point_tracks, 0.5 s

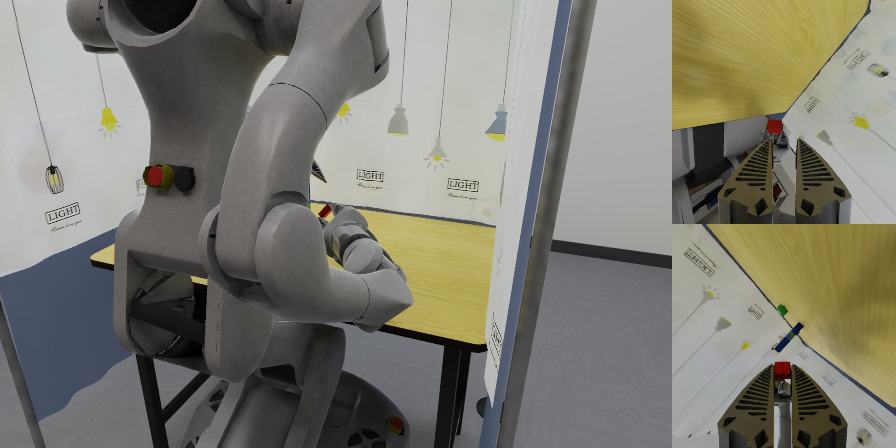R -16 -20 1048, -24 -30 92, -70 71 5, 29. L -52 -90 1077, 62 62 -47, 73 -69 6, 43. Camera 529, 0 -93 -38
0: (342.1, 232.0, 0.937)
1: (336.3, 207.4, 1.046)
2: (321.0, 223.0, 1.049)
10: (283.3, 155.9, 1.133)
11: (323.1, 175.5, 1.079)
12: (303.2, 194.1, 1.075)

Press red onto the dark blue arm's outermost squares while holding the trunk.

0: (340.7, 216.7, 0.988)
1: (326.2, 197.9, 1.094)
2: (324.3, 206.1, 1.099)
10: (271.5, 137.2, 1.128)
11: (320.4, 134.4, 1.091)
12: (307.2, 152.4, 1.057)
